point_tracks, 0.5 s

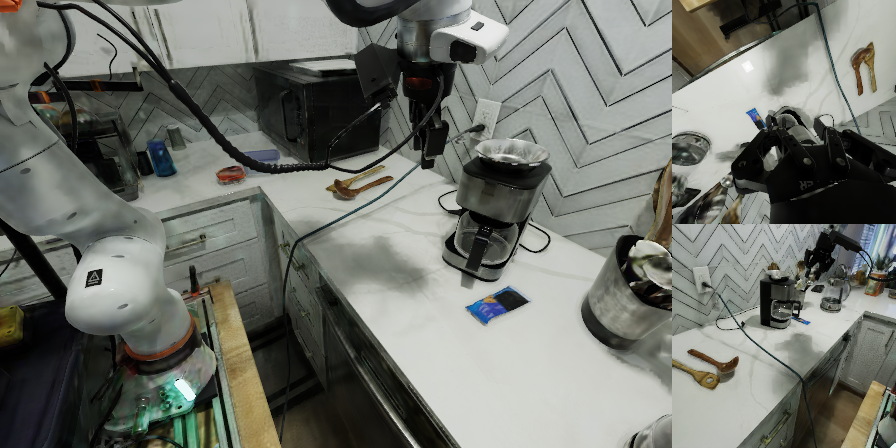R 155 -124 523, 16 66 74, -6 -74 67, 53. Camera 516, -2 -82 -58
0: (428.2, 86.7, 0.435)
1: (428.9, 166.7, 0.499)
2: (418.3, 142.7, 0.548)

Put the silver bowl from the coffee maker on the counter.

0: (500.4, 75.8, 0.401)
1: (480.3, 157.1, 0.484)
2: (473.3, 131.1, 0.518)
